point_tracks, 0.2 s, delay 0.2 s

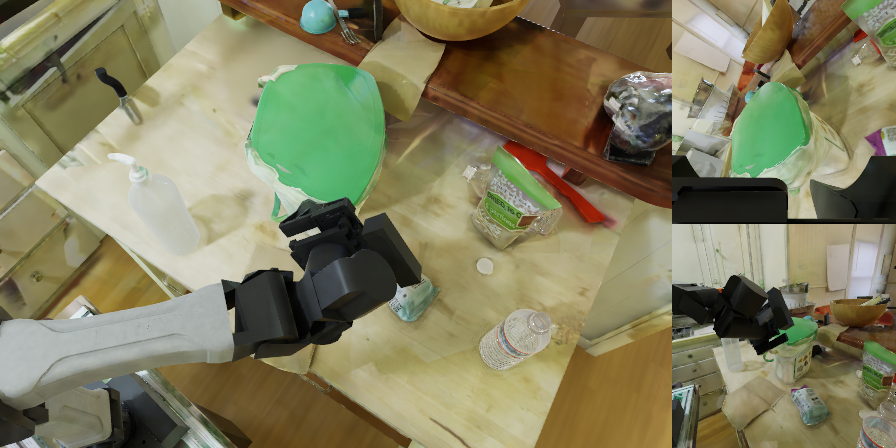R -25 -2 663, 17 -66 74, 53 69 49, 64. Camera 829, 1 -45 -89
0: (298.0, 287.4, 0.575)
1: (301.0, 201.4, 0.642)
2: (333.6, 242.9, 0.684)

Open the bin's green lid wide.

0: (302.0, 289.3, 0.581)
1: (304.3, 203.4, 0.648)
2: (334.4, 244.5, 0.691)
